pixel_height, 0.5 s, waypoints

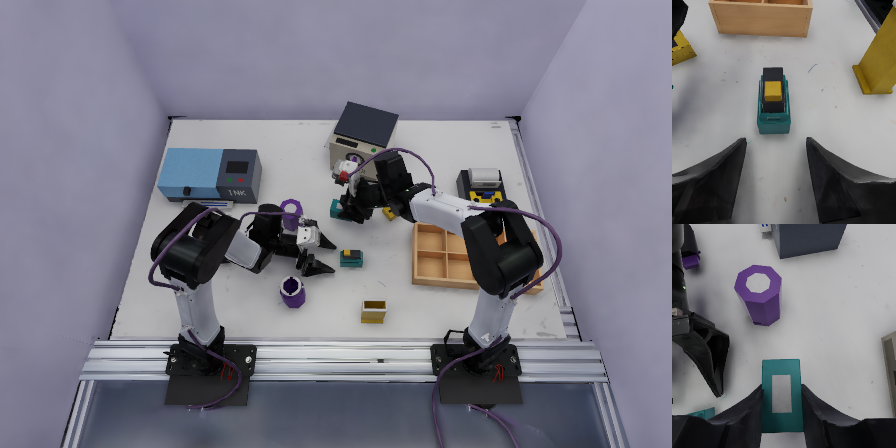R 11 872 510, -82 52 23, 26 -2 96, 35. L -18 931 398, 97 22 -5, -5 -2 -100, 61. Camera 957, -1 88 47, 100 1 0

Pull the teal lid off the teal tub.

R343210061497504499465 L332256029502500500501
